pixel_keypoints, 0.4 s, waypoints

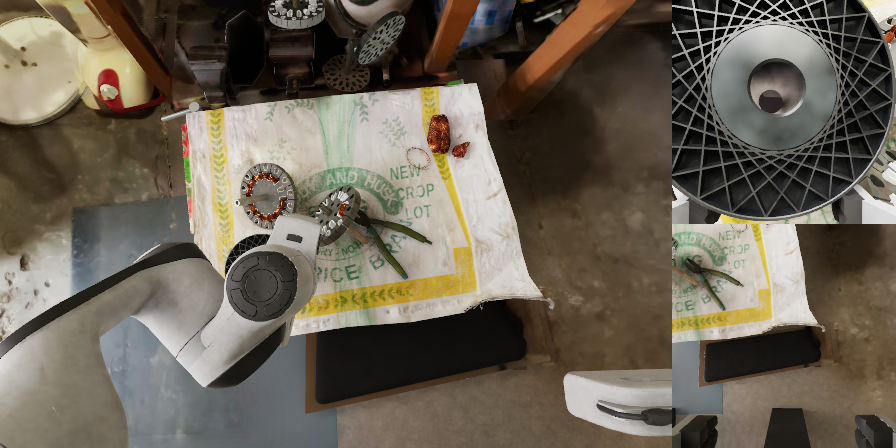R 305 159 403, -2 19 98, 100 -2 2, 78. L -67 91 671, 2 11 99, 24 -97 10, 63. Camera 753, 0 -21 -98

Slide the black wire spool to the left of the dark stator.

L409573498434536499420611497
